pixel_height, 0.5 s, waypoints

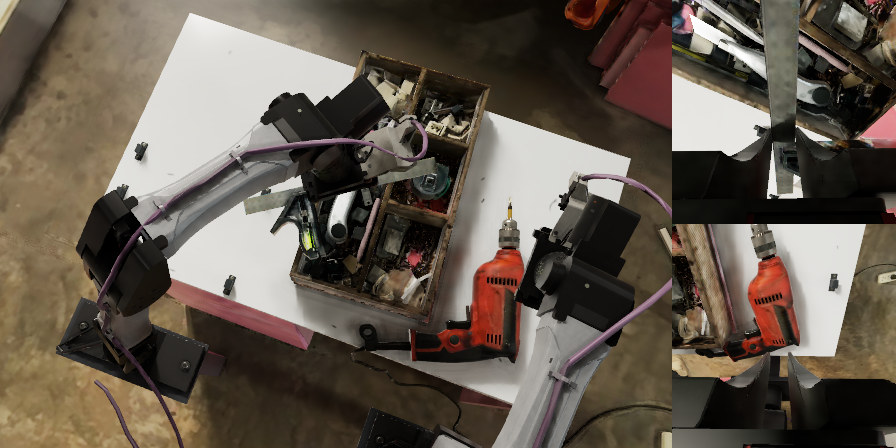R 268 924 127, 10 95 30, 94 1 -34, 18. L -15 983 289, 26 97 2, 22 -4 -97, 24. Camera 1112, 0 97 23, 100 0 0

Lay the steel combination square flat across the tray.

R534289188500500500499 L354166117499549501476
